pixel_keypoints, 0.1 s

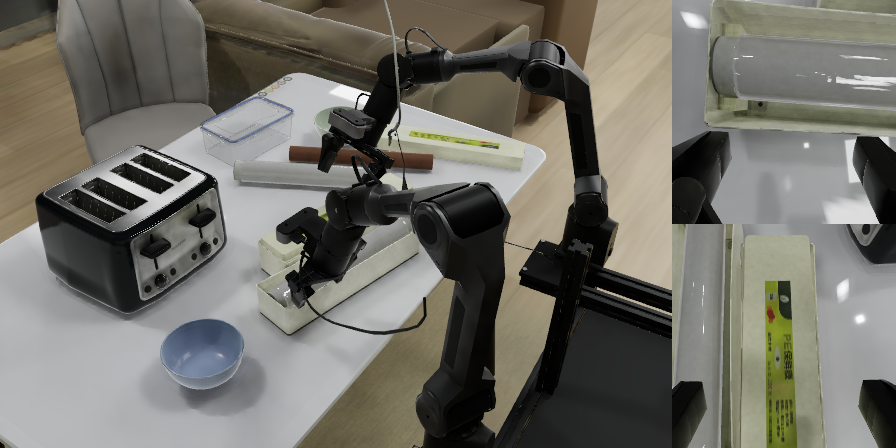R 14 -87 1424, -44 87 22, -65 -48 59, 87. L -30 105 1277, -25 59 76, 70 -43 57, 71. Camera 939, 0 -80 -60

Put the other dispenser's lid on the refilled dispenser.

R534350500525455498488419499 L500531499500574498464611500
